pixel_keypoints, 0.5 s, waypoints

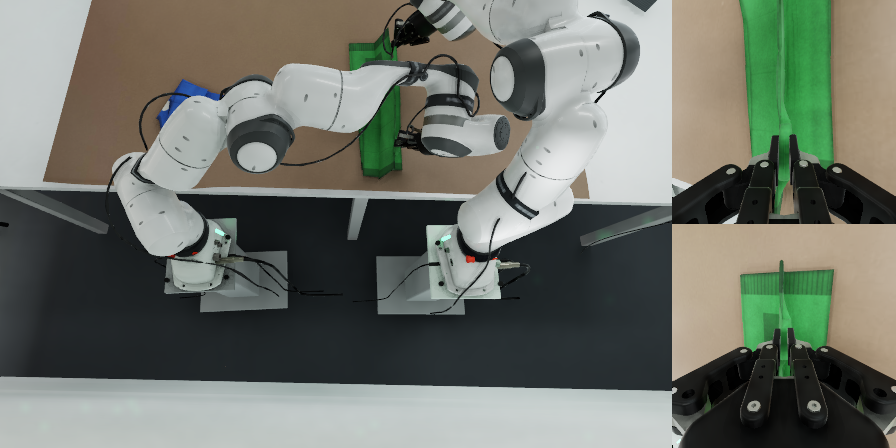R 184 -554 1160, -51 6 86, 86 9 50, 10. L 182 -230 1078, -47 -12 87, 86 17 49, 11. Camera 1055, 1 -27 -96

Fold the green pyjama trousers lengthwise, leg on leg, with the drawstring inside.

R589210520555233512568243523 L594372521572379524557372513
